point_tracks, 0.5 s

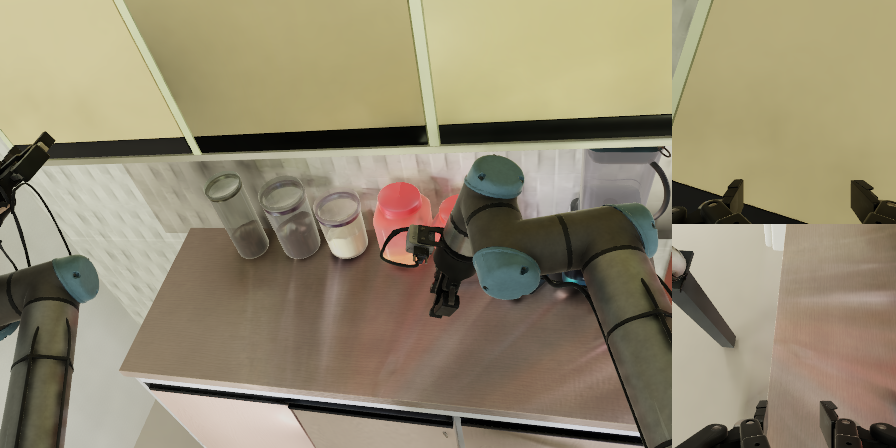R 179 136 1021, -13 65 75, 13 -74 66, 46. L -516 -138 985, 22 -74 63, 83 -19 -52, 87. Camera 1160, -23 -67 -71
0: (456.4, 259.8, 0.931)
1: (436.7, 316.3, 0.999)
2: (437.3, 285.7, 1.043)
10: (-7.3, 193.0, 0.910)
11: (52.5, 134.6, 0.957)
12: (17.6, 151.3, 1.013)

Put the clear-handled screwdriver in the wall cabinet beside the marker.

done
